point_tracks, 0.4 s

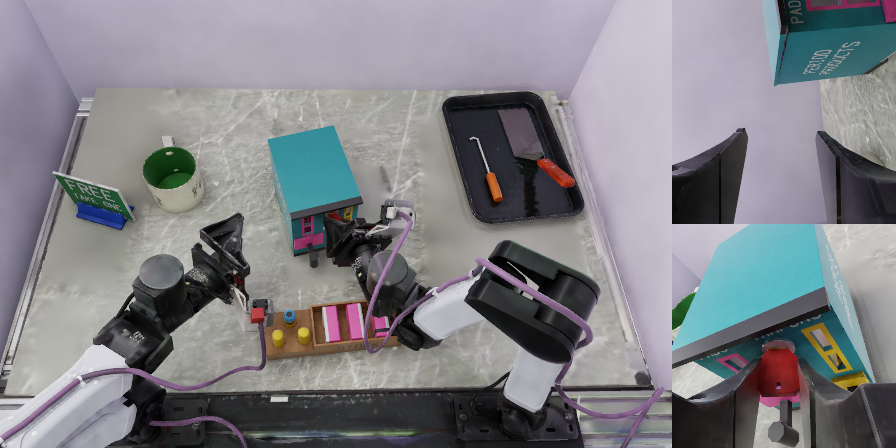R 2 -4 970, -33 -80 50, 82 2 58, 28. L -158 15 896, 64 -51 57, -12 67 73, 50. Camera 975, 3 -50 -87
0: (360.8, 280.1, 0.910)
1: (325.8, 221.6, 0.957)
2: (347.8, 222.3, 0.984)
10: (179.3, 274.8, 0.828)
11: (239.0, 247.1, 0.922)
12: (238.5, 218.7, 0.871)

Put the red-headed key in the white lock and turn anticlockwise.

0: (356.5, 278.8, 0.905)
1: (331.2, 222.5, 0.969)
2: (342.1, 219.4, 0.971)
10: (179.3, 274.8, 0.828)
11: (238.9, 246.8, 0.922)
12: (238.4, 218.8, 0.871)
